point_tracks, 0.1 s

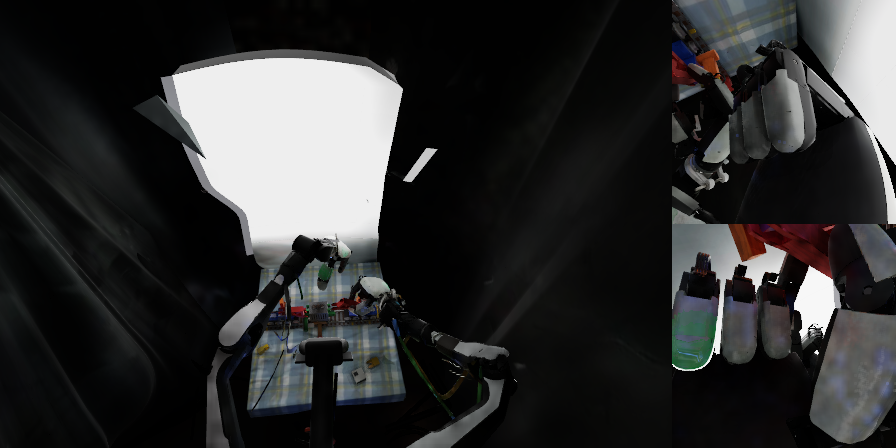R 52 275 1177, -95 22 20, 3 75 -66, 18, tips 53 100 64, 60 57 69, 27 85 -6, 44 78 -15, 57 75 -29. L -18 177 1139, 23 92 32, 53 -39 75, 89, tips 32 -132 74, 37 -16 84, 19 -77 4, 34 -75 -9, 48 -74 -22. Camera 1183, -3 -64 -77
0: (385.2, 297.5, 1.153)
1: (350.7, 298.7, 1.189)
2: (351.4, 308.6, 1.164)
3: (0.053, 0.100, 0.064)
4: (0.060, 0.057, 0.069)
5: (0.027, 0.085, -0.006)
6: (0.044, 0.078, -0.015)
7: (0.057, 0.075, -0.029)
10: (321.9, 244.6, 1.101)
11: (339.2, 268.8, 1.180)
12: (321.5, 285.5, 1.098)
13: (0.032, -0.132, 0.074)
14: (0.037, -0.016, 0.084)
15: (0.019, -0.077, 0.004)
16: (0.034, -0.075, -0.009)
17: (0.048, -0.074, -0.022)

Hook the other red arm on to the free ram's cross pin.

0: (385.5, 297.4, 1.148)
1: (351.7, 301.5, 1.184)
2: (352.0, 306.7, 1.171)
10: (321.9, 244.6, 1.101)
11: (339.7, 268.4, 1.182)
12: (321.0, 285.9, 1.096)
